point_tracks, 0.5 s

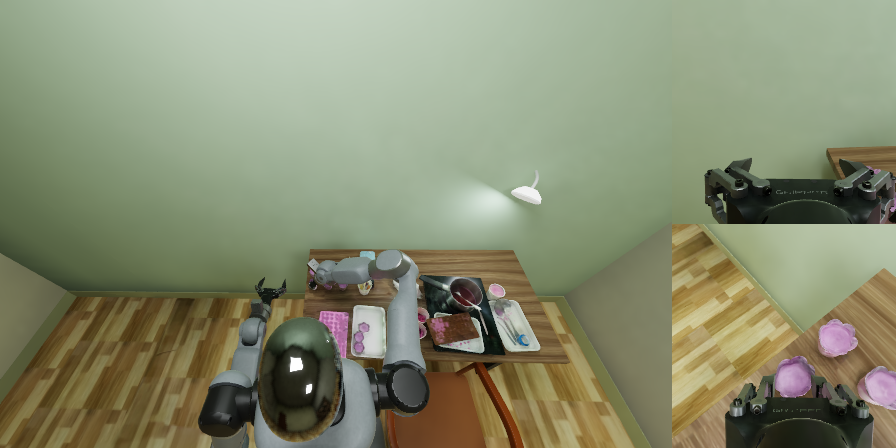R -122 317 1374, -28 37 88, 67 -58 46, 41. L -297 263 1263, 9 -54 84, 100 6 -7, 102. Camera 1289, -3 -65 -76
0: (318.1, 279.7, 1.268)
1: (308.9, 287.9, 1.360)
2: (317.1, 279.9, 1.388)
10: (267.4, 297.0, 1.162)
11: (287.4, 278.8, 1.258)
12: (262.9, 277.0, 1.267)

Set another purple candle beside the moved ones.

0: (318.1, 280.3, 1.271)
1: (309.8, 287.6, 1.366)
2: (316.3, 281.3, 1.389)
